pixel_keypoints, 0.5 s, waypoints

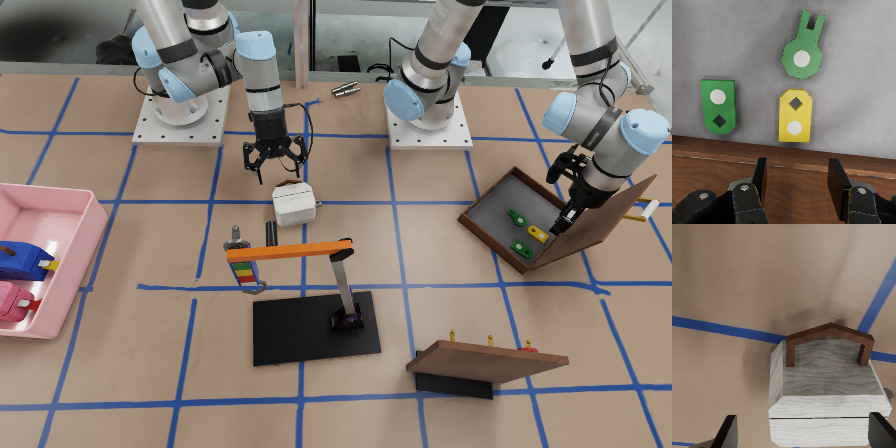R -139 -108 917, 8 85 51, 96 -20 18, 88. L 549 1 911, 0 55 84, 68 -62 40, 46. Camera 838, 6 -50 -86

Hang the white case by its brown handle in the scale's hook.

R443341532428416529473405531 L749456500726489498717512501
